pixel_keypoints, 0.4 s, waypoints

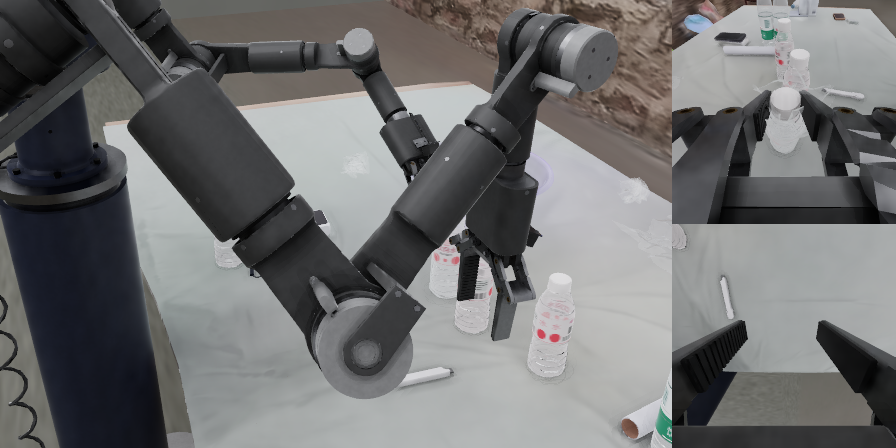R 175 112 879, -3 88 47, 34 45 -82, 74. L 205 -24 1297, 44 84 -33, -85 27 -46, 32. Camera 784, 0 -88 -48

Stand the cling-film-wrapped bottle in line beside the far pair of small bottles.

R658509500 L584400500611484506620480494
